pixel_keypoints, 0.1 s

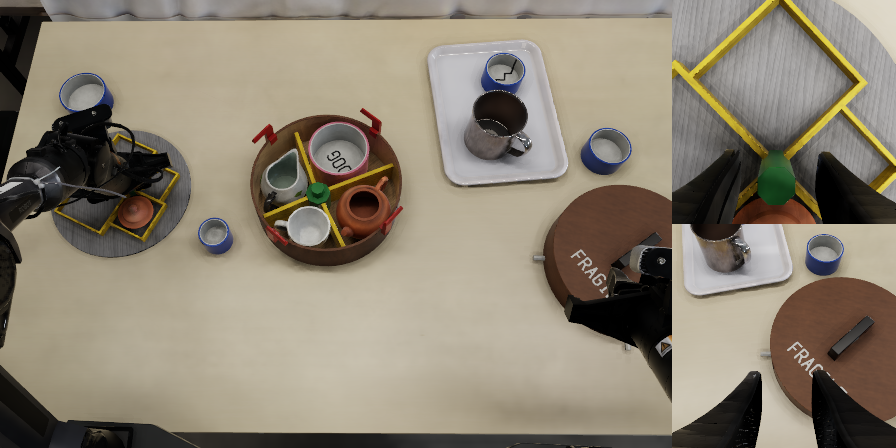R 315 61 630, 12 -38 92, 99 10 -8, 28. L -321 -66 906, -9 4 99, 95 -30 10, 42. Camera 849, -1 -37 -93

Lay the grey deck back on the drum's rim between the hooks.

R840682500769582500819590500 L267422501312427501269447500
